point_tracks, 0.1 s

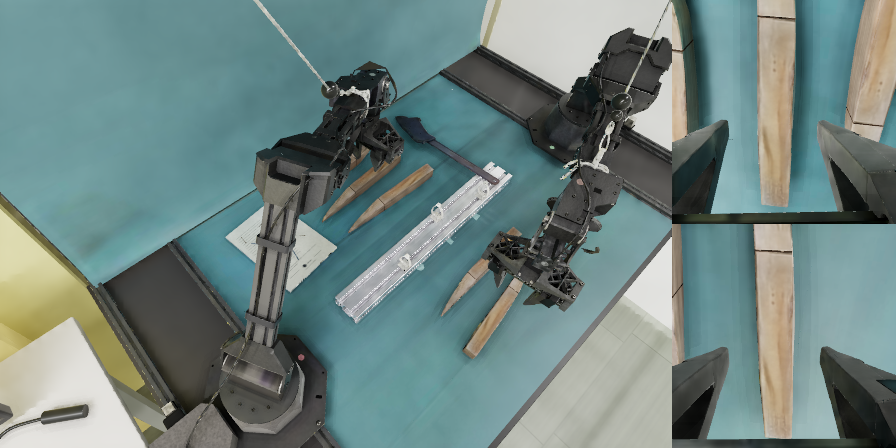R 317 119 775, 0 56 83, 75 55 -37, 47. L 67 -137 947, -1 57 82, -74 -56 38, 46. Camera 792, 0 -56 -83
0: (540.2, 257.6, 0.675)
1: (497.5, 279.7, 0.787)
2: (531.4, 302.4, 0.762)
10: (371.0, 118.4, 0.849)
11: (355.4, 153.6, 0.960)
12: (378.5, 168.9, 0.934)

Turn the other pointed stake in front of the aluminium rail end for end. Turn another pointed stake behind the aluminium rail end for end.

0: (539.8, 257.9, 0.676)
1: (497.2, 279.8, 0.788)
2: (531.1, 302.7, 0.763)
10: (371.0, 118.4, 0.849)
11: (355.2, 153.5, 0.960)
12: (378.7, 169.0, 0.934)
